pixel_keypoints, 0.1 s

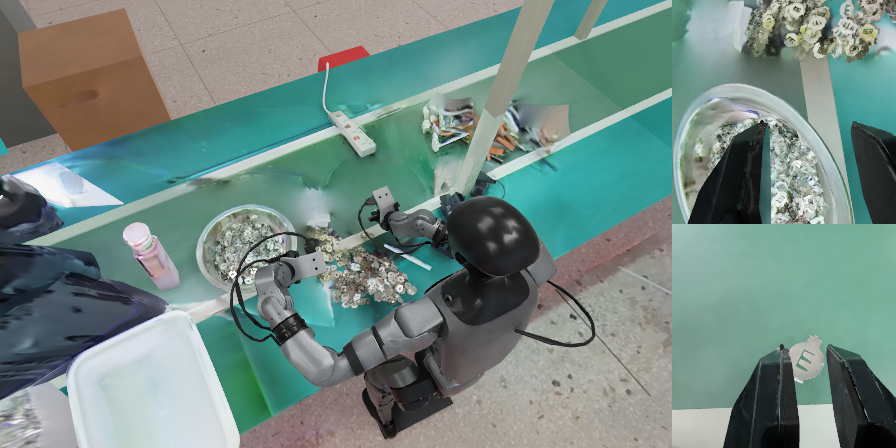R 120 -33 1218, -31 -21 93, 89 -39 21, 16. L -90 94 978, 23 -10 97, 26 96 4, 36. Camera 1050, 0 -54 -84

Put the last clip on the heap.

R564503467536498465543490466 L445575500466577500460540500
